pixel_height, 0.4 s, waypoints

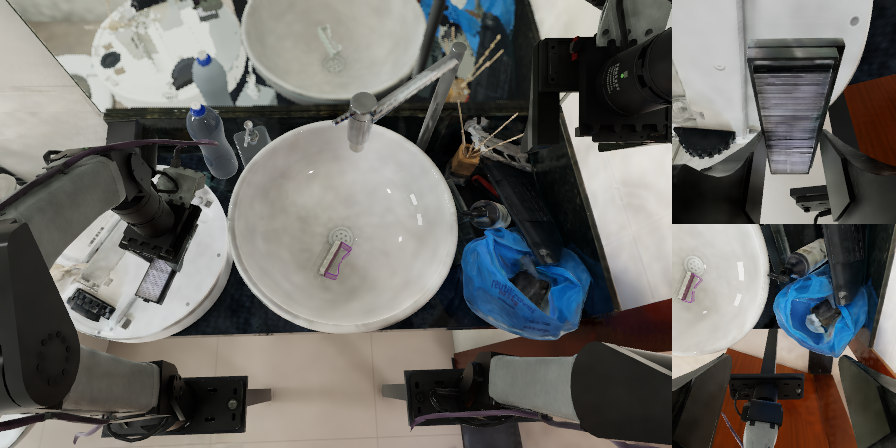R 272 384 261, -1 91 42, 100 -1 3, 87. L -275 661 200, -1 100 0, 96 1 -29, 43. Camera 811, 2 93 37, 100 -2 0

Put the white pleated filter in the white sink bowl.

R567140427 L225232187498476494457
